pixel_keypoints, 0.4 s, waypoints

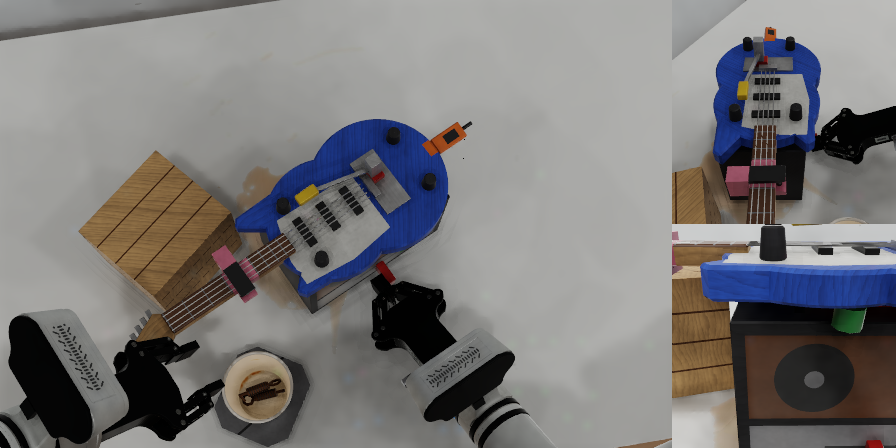R 49 68 1026, -51 -60 62, 83 -54 16, 0. L -128 134 845, 55 -15 82, 57 79 -24, 36. Camera 1037, 0 -29 -96

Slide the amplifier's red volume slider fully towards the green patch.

R624685503553583503568568503 L260782500376755501345685499
